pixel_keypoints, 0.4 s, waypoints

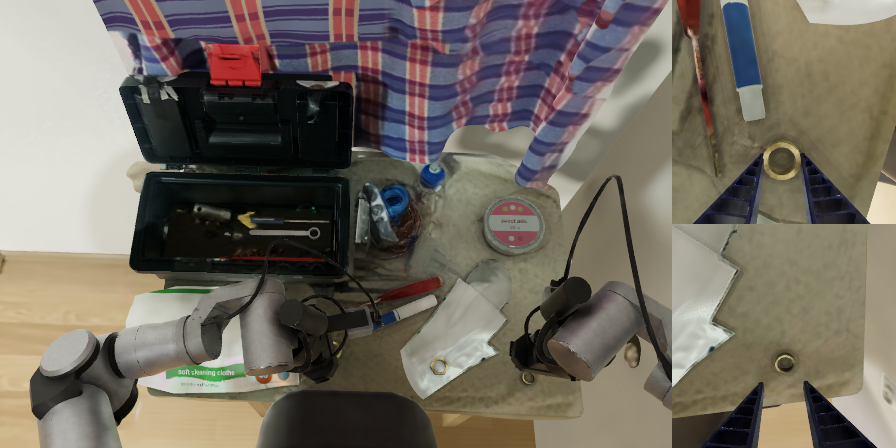R 332 241 1021, 1 33 94, 99 15 -6, 36. L -7 221 1077, 36 30 88, 24 89 -40, 33. Camera 1090, 0 -40 -91

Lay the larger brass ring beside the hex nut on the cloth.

R715713539678723534708730535 L468673484498695492495678480
